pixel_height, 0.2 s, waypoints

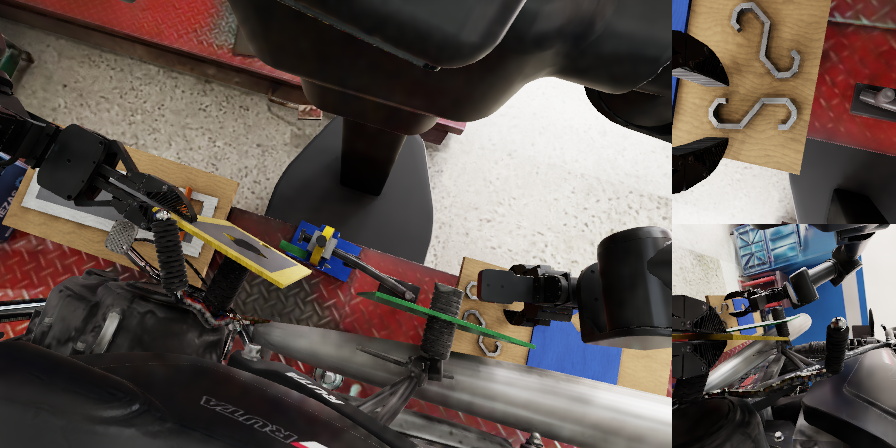R -184 485 90, 86 22 -47, -50 13 -85, 5. L 339 796 0, 0 100 -1, 11 1 99, 54. Camera 926, 0 99 17, 100 0 0

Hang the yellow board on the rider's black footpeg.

R180230434500499501495 L512295124500500500502
